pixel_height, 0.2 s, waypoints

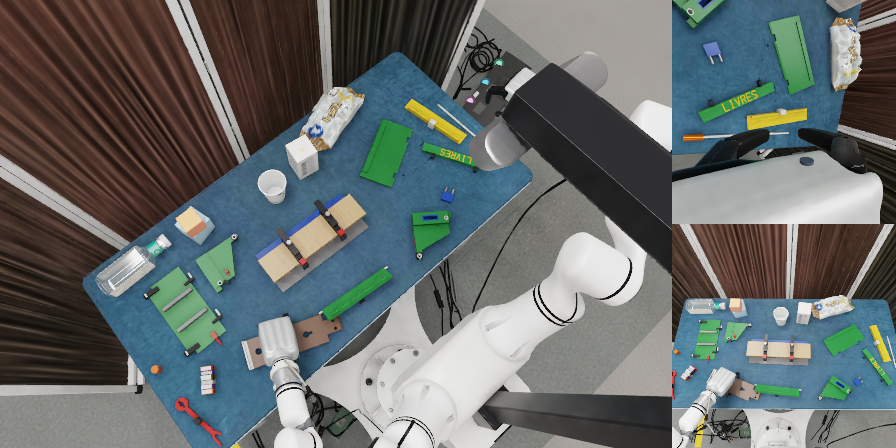R 365 924 612, -49 86 16, -67 -49 56, 27, tips -10 75 129, -8 125 135, -15 88 81, -33 87 76, -52 92 73. L -113 1178 112, 14 99 4, -33 0 94, 78, tips -8 51 139, -8 145 147, 6 89 89, 23 90 84, 42 97 82. Camera 1201, 0 94 33, 100 0 0

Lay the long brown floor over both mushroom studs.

R493108278500500500505i500499500 L291339017500500500507t500500500i500500500m500500500
